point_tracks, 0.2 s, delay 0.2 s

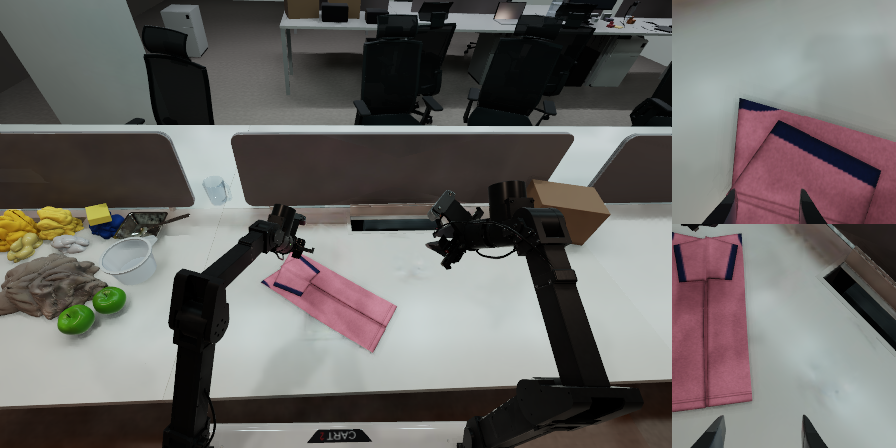R 227 37 697, -49 13 86, 62 -64 46, 38. L -140 79 969, 11 22 97, 96 24 -16, 30. Camera 856, 3 -70 -71
0: (482.9, 234.8, 0.594)
1: (429.2, 248.6, 0.684)
2: (441.2, 232.0, 0.710)
10: (281.6, 242.6, 0.853)
11: (299.5, 250.8, 0.965)
12: (284.8, 246.8, 0.973)

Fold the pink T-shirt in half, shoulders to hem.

0: (501.4, 230.8, 0.589)
1: (443.2, 246.0, 0.673)
2: (455.2, 232.2, 0.704)
10: (283.9, 242.7, 0.898)
11: (300.5, 249.9, 1.012)
12: (286.5, 245.5, 1.019)
